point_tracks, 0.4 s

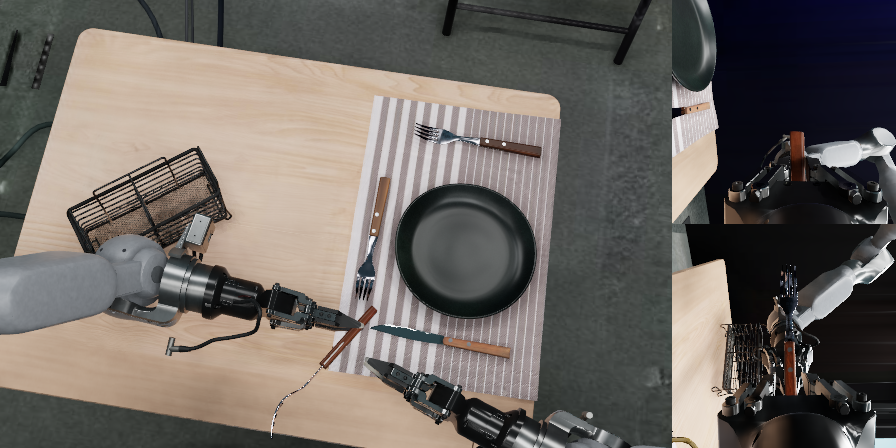R 47 175 1096, -88 -45 15, 0 -31 -95, 29. L 23 127 1108, 97 22 -7, 0 -30 -95, 15. Camera 1285, 0 -33 -95
0: (460.6, 412.2, 1.078)
1: (372.7, 368.4, 1.119)
2: (374.4, 362.1, 1.072)
10: (262.1, 303.6, 1.116)
11: (355.0, 322.7, 1.091)
12: (354.3, 328.1, 1.125)

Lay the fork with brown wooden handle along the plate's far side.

0: (442.4, 403.7, 1.079)
1: (355.2, 360.3, 1.120)
2: (356.2, 353.7, 1.073)
10: (262.1, 303.6, 1.116)
11: (354.8, 323.9, 1.098)
12: (354.4, 326.9, 1.117)
